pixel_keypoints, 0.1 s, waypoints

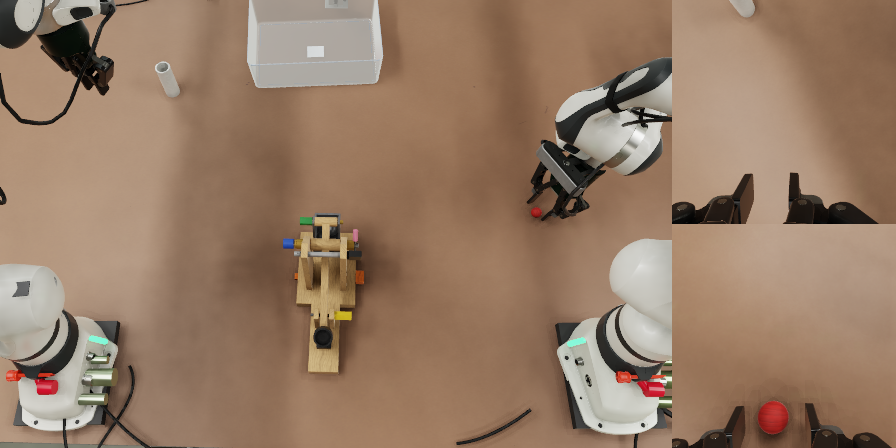R 460 -35 1257, -36 58 73, -50 -78 37, 48. L -447 -258 1032, 1 42 91, 91 37 -18, 30. Camera 1154, -1 -42 -91

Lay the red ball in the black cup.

R736427505712497503691460505 L233224500272299500252288499
